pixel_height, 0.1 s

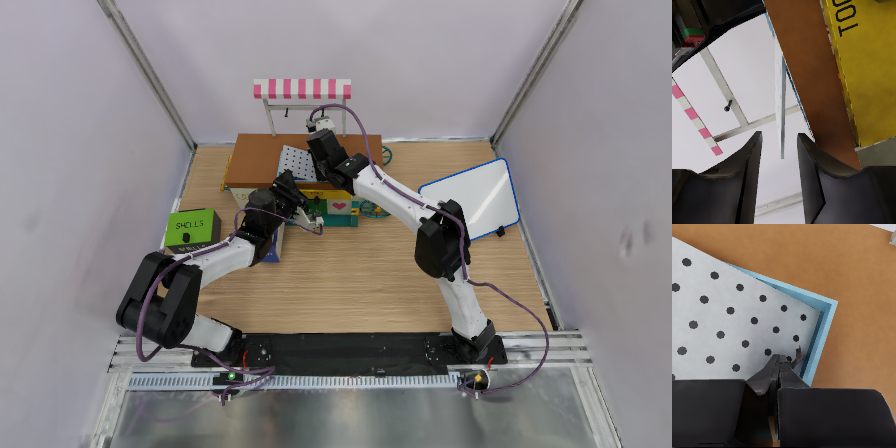R -54 687 599, -25 55 79, 95 0 31, 0. L -149 669 543, 39 23 89, -36 93 -8, 28. Camera 863, -2 86 51, 100 2 0

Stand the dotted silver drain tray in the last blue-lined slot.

R323168173498499499500 L288176195501501500501
